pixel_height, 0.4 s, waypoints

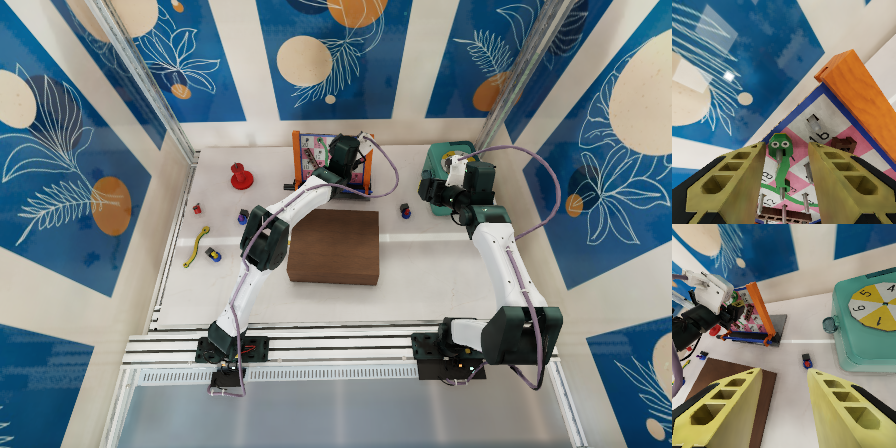R 255 717 531, -33 55 76, 93 34 15, 43. L 30 769 737, 11 32 94, 67 67 -31, 41. Camera 973, -1 87 50, 100 1 0

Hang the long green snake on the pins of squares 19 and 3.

R430186256500500500501 L347142225501500499501
